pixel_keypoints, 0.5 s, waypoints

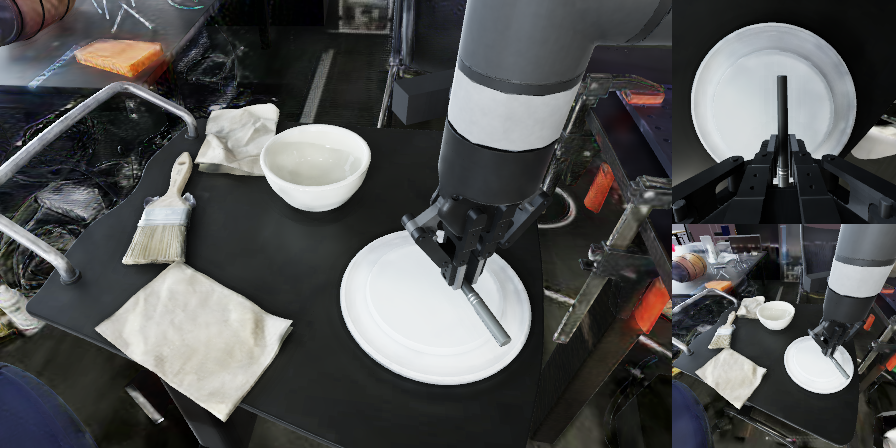R 117 40 423, 2 71 70, 94 -25 24, 9. Camera 393, -1 -72 -70

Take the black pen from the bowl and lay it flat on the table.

R614280816591423764606418757
